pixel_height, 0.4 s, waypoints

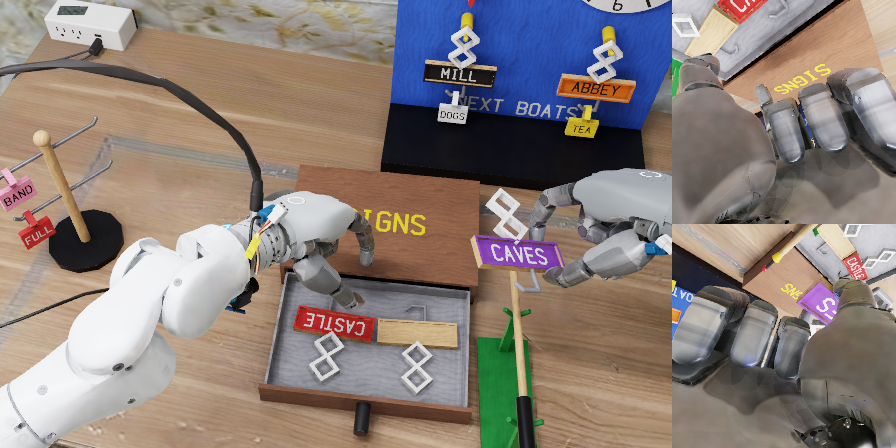R 216 656 452, -35 94 1, 13 6 -99, 31, tips -44 -140 234, -42 -182 235, -15 -140 134, 6 -140 130, 26 -146 123. L 24 763 494, 34 94 -7, 19 0 98, 46, tips -45 143 226, -45 200 227, -16 156 126, 5 157 121, 24 162 112. Camera 883, 0 80 60, 100 0 0

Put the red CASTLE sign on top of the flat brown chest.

R576268220500494471488i500499500 L360302077505502527502t500501500
